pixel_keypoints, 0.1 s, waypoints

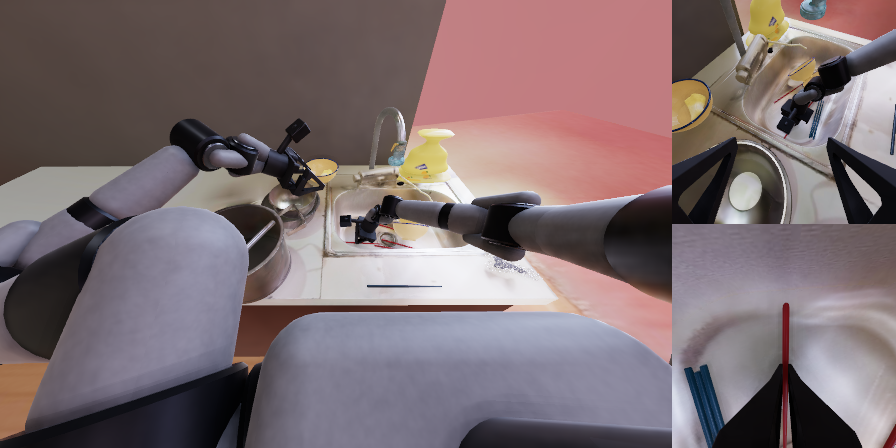R 87 70 760, -34 65 69, 4 -72 70, 5. L -61 -124 502, 72 12 68, 47 63 -62, 89. Base. Camera 459, 0 -69 -72

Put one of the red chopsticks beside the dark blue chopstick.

R535497492521528499521524488 L434409499486447501470417500 B499500500
